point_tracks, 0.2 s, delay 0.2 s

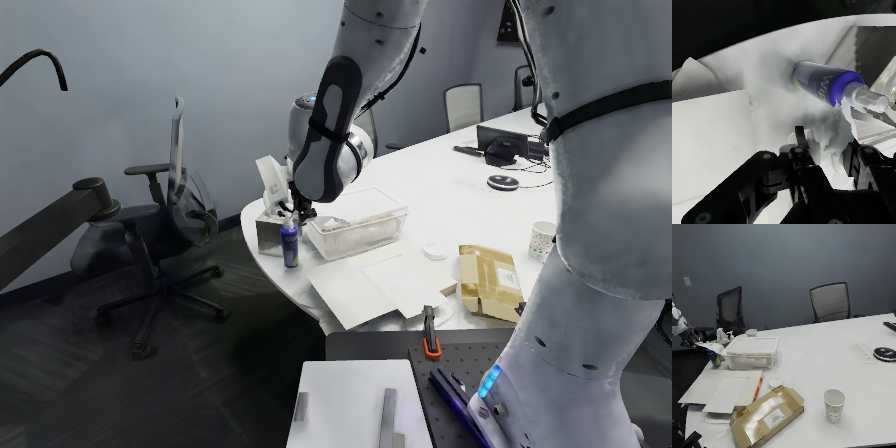R -94 -17 902, -15 63 76, -36 -76 55, 29. Camera 670, 0 -86 -51
0: (304.2, 185.2, 0.810)
1: (303.3, 224.7, 0.889)
2: (297.6, 210.8, 0.915)

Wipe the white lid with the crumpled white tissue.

0: (301.2, 210.6, 0.848)
1: (299.1, 241.8, 0.935)
2: (296.8, 236.1, 0.946)
